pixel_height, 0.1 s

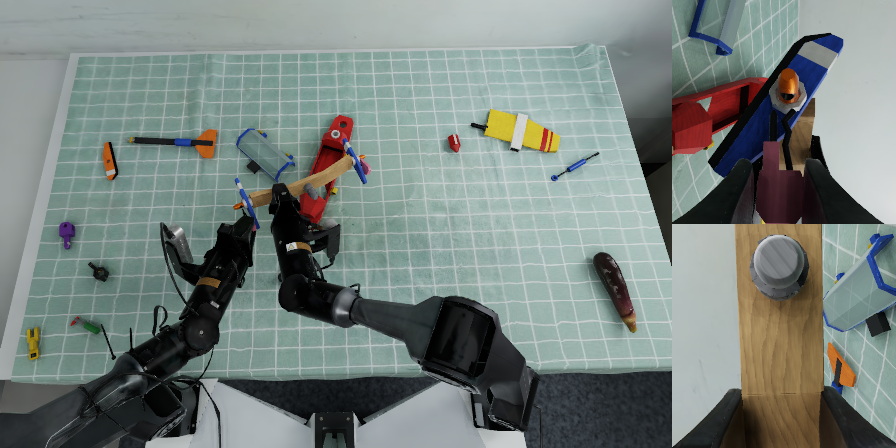R -100 765 349, -24 31 92, -2 95 -32, 30. L -153 740 276, 25 36 90, 2 -93 37, 20. Camera 928, 0 93 36, 100 0 0

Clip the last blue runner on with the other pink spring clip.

R281196162500500500487 L246226194502500500494
